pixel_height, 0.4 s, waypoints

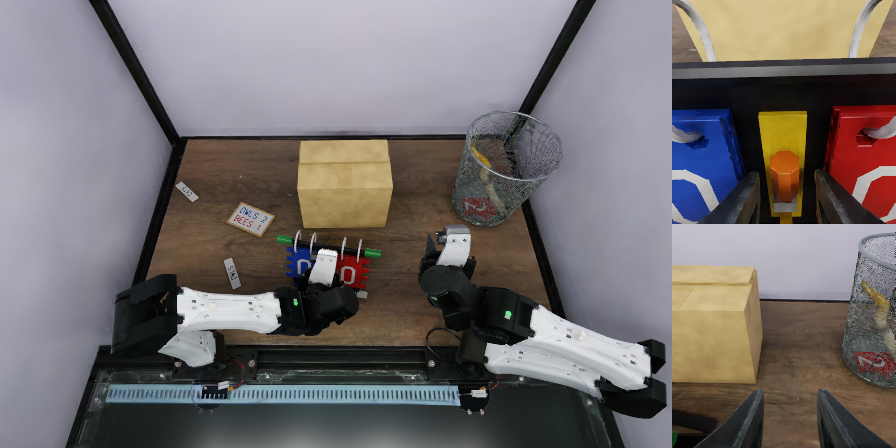R 207 687 374, -1 28 96, 100 -1 1, 28. L -33 830 373, 16 51 84, 98 0 -18, 28. Camera 959, -1 86 52, 100 1 0

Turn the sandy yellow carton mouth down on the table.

R429232235505477495500 L320275160501505503501
